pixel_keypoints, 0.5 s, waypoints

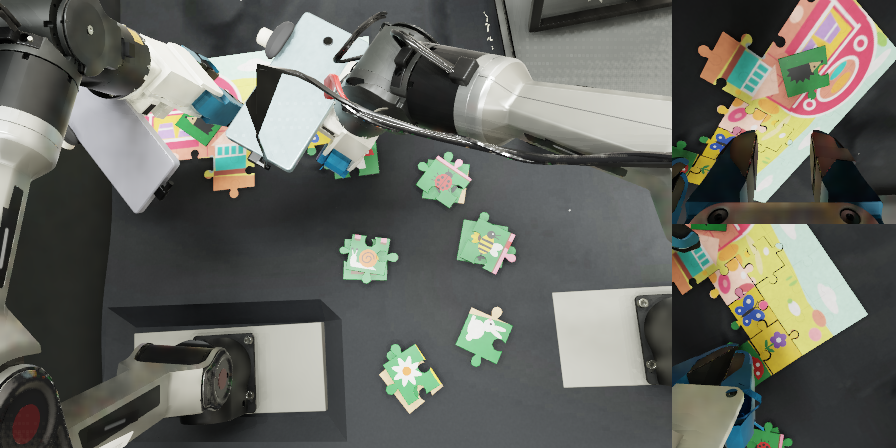R 5 -91 715, -16 2 99, 52 -85 10, 0. L -133 -153 699, 20 -5 98, -65 -76 9, 47. Camera 703, -16 -21 -96

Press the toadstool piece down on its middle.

R532374539514414534522394534 L344278500373279500406337500
